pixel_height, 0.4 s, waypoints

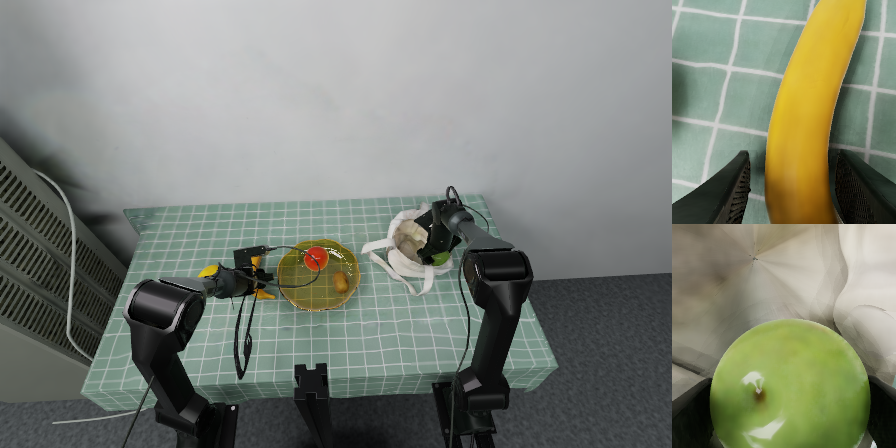R 299 830 534, 13 99 2, 83 -12 55, 77. L -258 867 474, -16 86 48, 97 5 23, 45. Camera 889, 0 78 62, 100 0 0

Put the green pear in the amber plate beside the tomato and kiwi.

R436255067500500500492 L250280026500500500500
